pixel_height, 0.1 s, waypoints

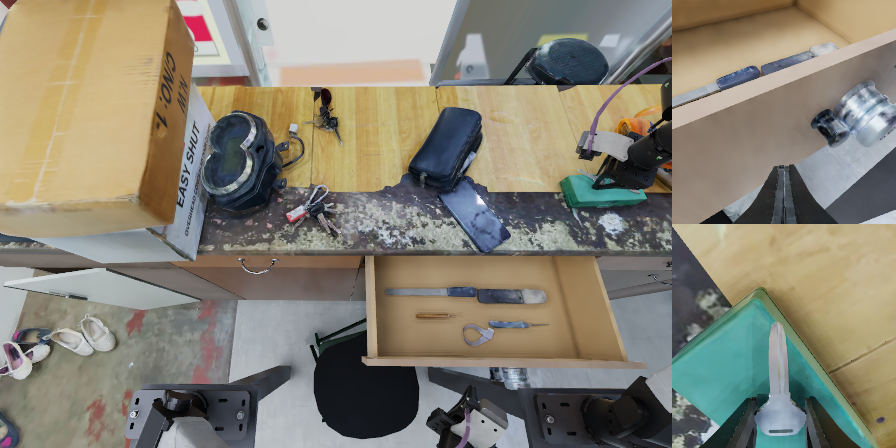R 557 562 323, 0 100 5, 54 -4 84, 24. L 251 657 -87, 52 43 74, 83 -8 -55, 0. Camera 797, -1 93 37, 100 1 0

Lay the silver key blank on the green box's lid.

R603186233494501501495 L457384120505496509500
